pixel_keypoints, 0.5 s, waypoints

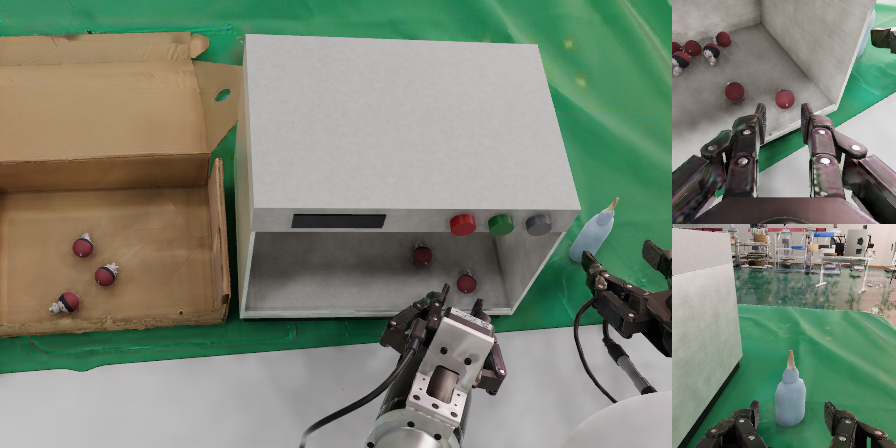R 303 36 1016, -30 -50 81, 95 -15 26, 68. L 123 83 952, 26 -40 88, 91 40 -9, 29. Camera 886, 14 -54 -83

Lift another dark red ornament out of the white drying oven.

R846648500742561499818540501 L604702516645623514604597514
